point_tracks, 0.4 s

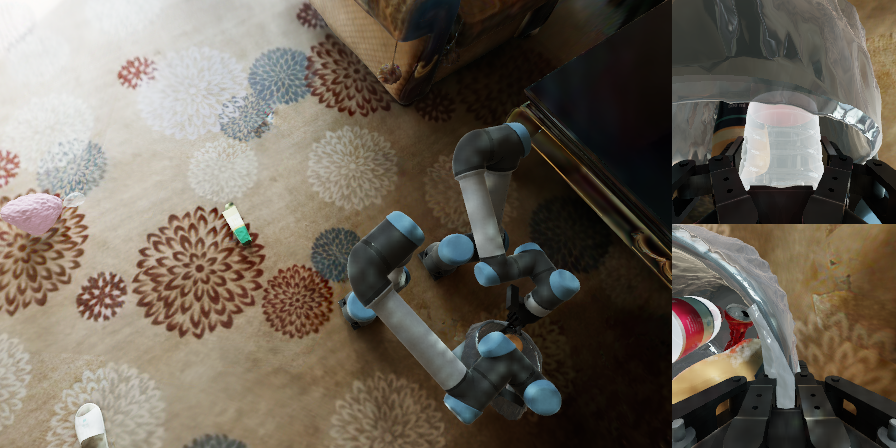R 584 360 1129, -23 67 70, 41 -59 70, 6. L 516 407 1035, 14 2 99, -89 -44 14, 57. Camera 1455, 0 -30 -96
0: (527.6, 311.4, 1.045)
1: (505.1, 331.5, 1.120)
2: (505.5, 325.3, 1.138)
10: (514.2, 368.3, 0.917)
11: (487.5, 346.7, 1.041)
12: (510.9, 358.7, 1.030)

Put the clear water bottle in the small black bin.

0: (527.6, 311.4, 1.045)
1: (505.2, 330.7, 1.122)
2: (505.4, 326.0, 1.136)
10: (513.9, 368.4, 0.916)
11: (484.7, 345.4, 1.042)
12: (513.2, 360.3, 1.029)
